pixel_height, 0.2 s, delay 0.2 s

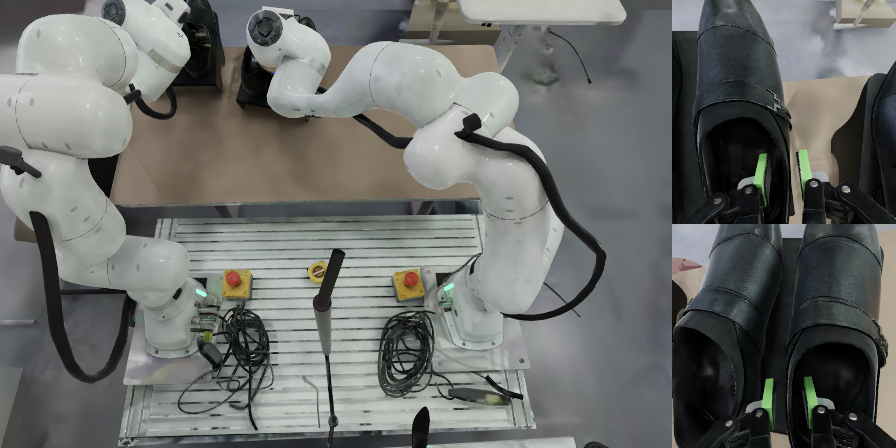R -144 832 834, -5 84 53, 99 9 -5, 22. L -373 823 925, 22 76 62, 97 -23 -6, 23. Camera 986, 2 92 40, 100 -2 0

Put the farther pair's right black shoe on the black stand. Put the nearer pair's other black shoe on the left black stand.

R279068166500500500501 L198042173500500500499
